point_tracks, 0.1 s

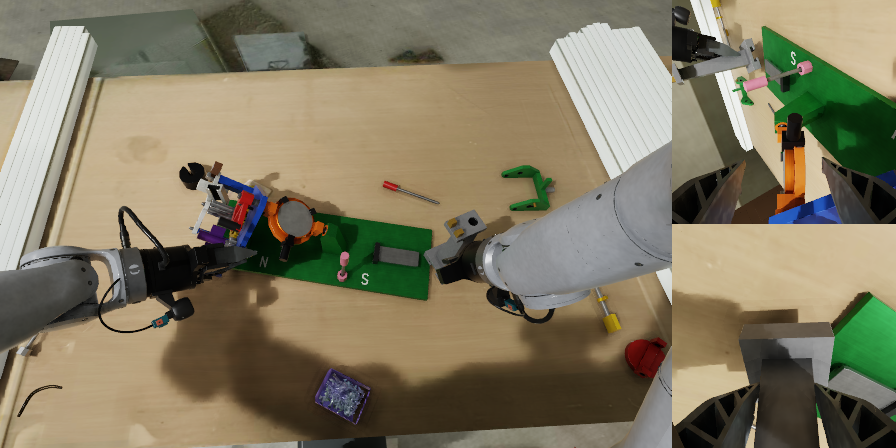R 217 67 739, -16 8 98, -93 33 -18, 33. L -148 48 658, 82 -13 55, -49 31 81, 49. Camera 757, 0 -46 -89
0: (490.6, 261.2, 0.621)
1: (468.0, 255.7, 0.743)
2: (442.6, 265.6, 0.734)
10: (166.7, 267.6, 0.592)
11: (238.4, 258.8, 0.686)
12: (251.6, 248.1, 0.630)

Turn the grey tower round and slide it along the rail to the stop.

0: (498.2, 256.3, 0.621)
1: (462.5, 255.1, 0.740)
2: (453.9, 260.3, 0.735)
10: (166.7, 267.5, 0.592)
11: (238.3, 258.8, 0.686)
12: (251.7, 247.9, 0.630)
